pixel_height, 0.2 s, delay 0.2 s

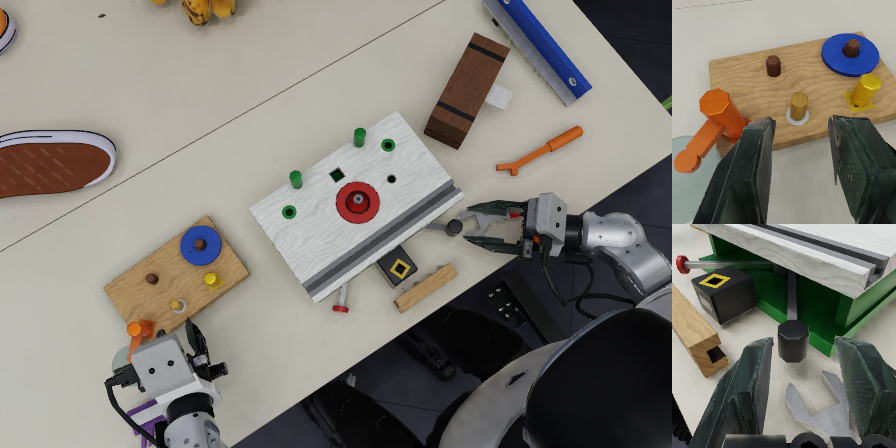R 191 726 186, -95 25 17, 17 -1 99, 36. L -194 701 44, -33 51 80, 92 0 38, 30. Camera 771, 1 97 25, 100 -1 0

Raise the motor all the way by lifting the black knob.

R462227035499500500499 L176329069500500499501
